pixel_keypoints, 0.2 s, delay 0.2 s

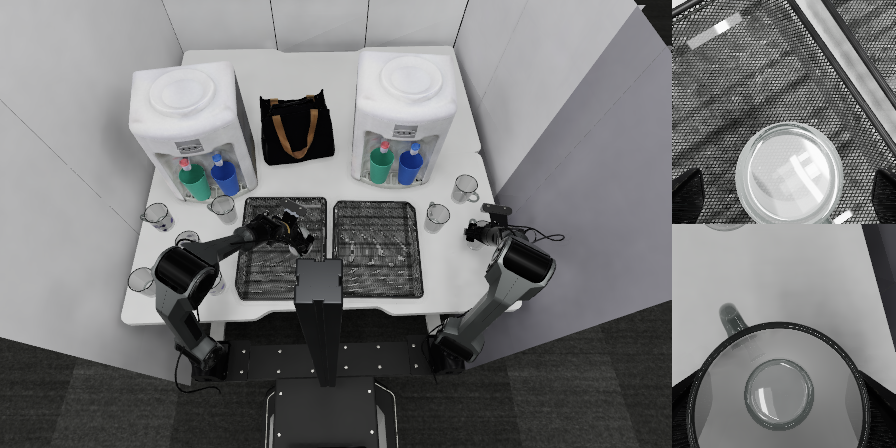R 452 27 1148, 7 -5 100, 99 15 -6, 71. L -117 33 1108, 23 9 97, 84 48 -25, 92. Camera 1091, 1 -47 -88

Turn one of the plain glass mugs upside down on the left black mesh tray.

R662512428640502435658508435 L431517441470517442433500448
